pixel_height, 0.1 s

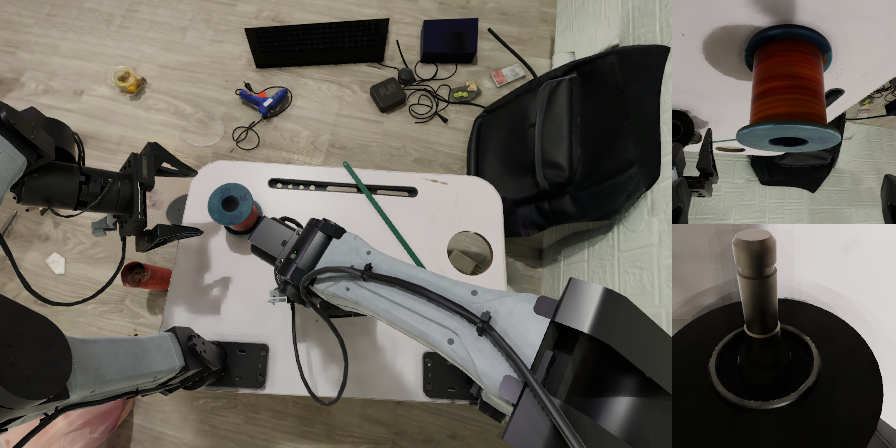R 8 584 56, 16 99 2, -6 -1 100, 65. L -238 491 171, 67 74 11, -20 3 98, 98. Camera 871, -2 96 27, 100 2 0

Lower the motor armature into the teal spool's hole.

R355286279498500497457 L190201382501498498500
